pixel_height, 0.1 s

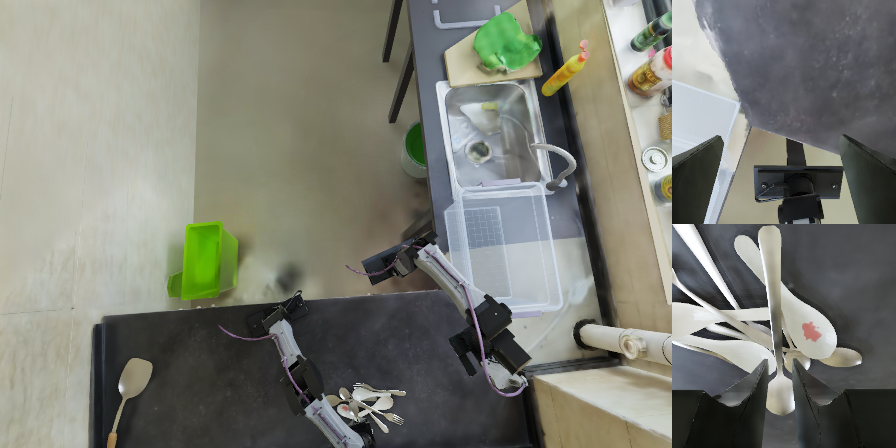R 71 1270 -426, 5 99 -12, -95 1 -32, 18. L 372 1051 -145, 20 88 -43, -90 -1 -43, 87. Camera 1348, 0 99 17, 100 0 0

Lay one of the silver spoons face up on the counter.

R358423078500499500482 L472341297
